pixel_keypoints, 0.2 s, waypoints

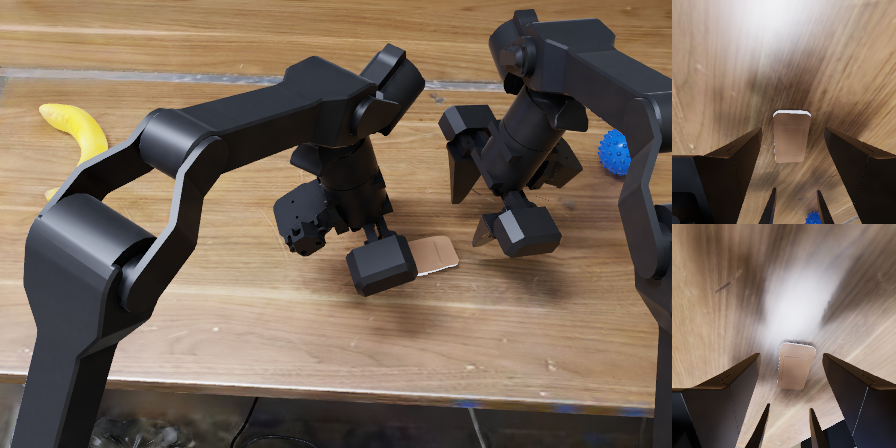R 149 -7 851, -28 59 76, 30 80 -52, 56. L 44 23 834, 23 54 81, -24 -77 59, 58. Camera 717, 0 -62 -79

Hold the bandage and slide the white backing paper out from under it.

R667395510606468506631550495 L517436500
